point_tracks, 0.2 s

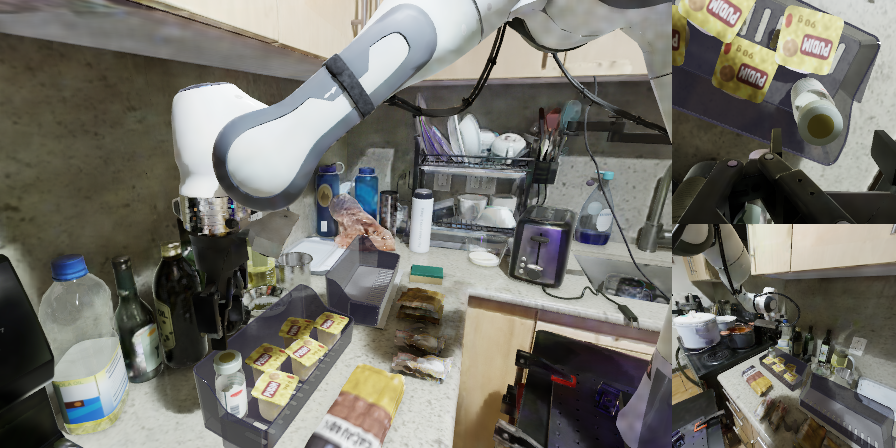R -163 162 537, -1 95 31, -7 31 -95, 67. Camera 487, 1 -95 -31
0: (221.3, 257.8, 0.499)
1: (238.2, 314.6, 0.578)
2: (217.6, 349.1, 0.495)

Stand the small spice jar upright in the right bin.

0: (215.4, 282.1, 0.510)
1: (229.2, 334.4, 0.589)
2: (209.6, 371.6, 0.506)
